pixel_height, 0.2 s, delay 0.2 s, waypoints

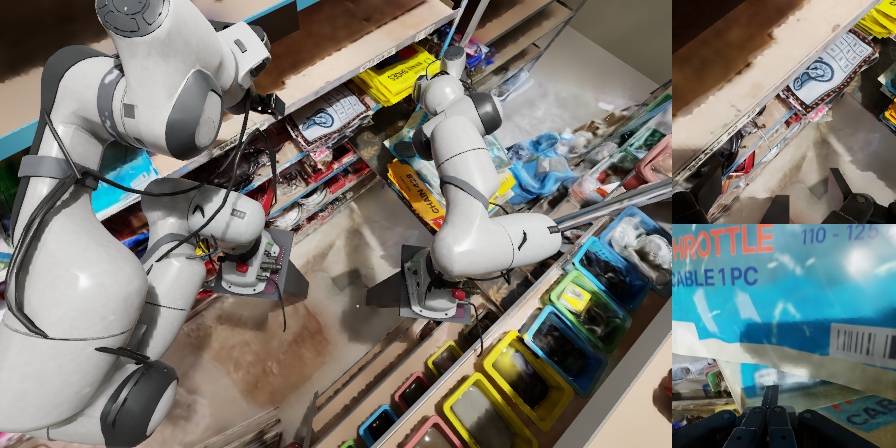R 545 949 925, 35 91 21, -86 40 -31, 0. L -174 471 432, 5 89 45, 99 1 -13, 88. Camera 1167, 1 95 32, 100 -2 0

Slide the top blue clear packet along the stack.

R447107211502498500500
